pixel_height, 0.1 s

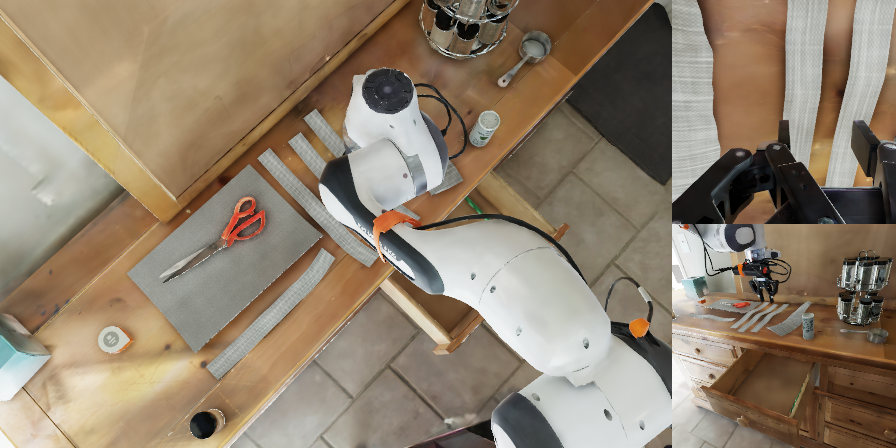R 42 1076 387, -9 99 7, -73 -1 -68, 46. Camera 1160, 0 97 24, 100 0 0

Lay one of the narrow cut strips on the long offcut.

R353156070493504491501
